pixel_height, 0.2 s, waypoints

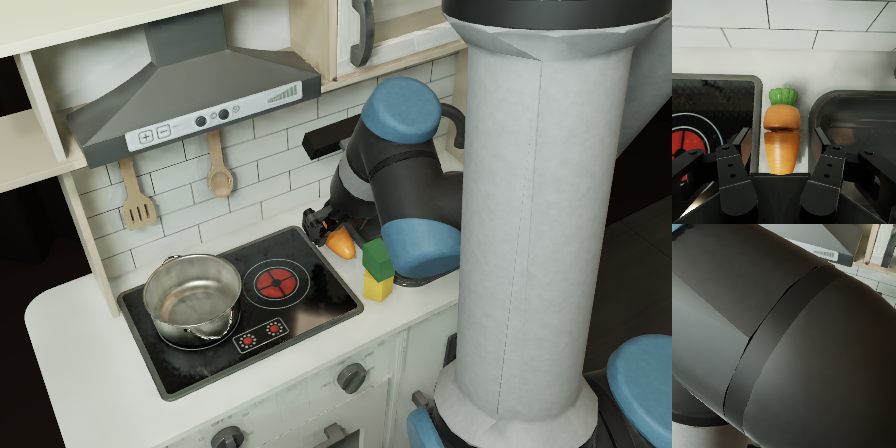R 4 629 674, -23 91 36, 85 0 53, 54. Camera 671, 0 68 74, 100 0 0

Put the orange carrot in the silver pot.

R336232031500500500446
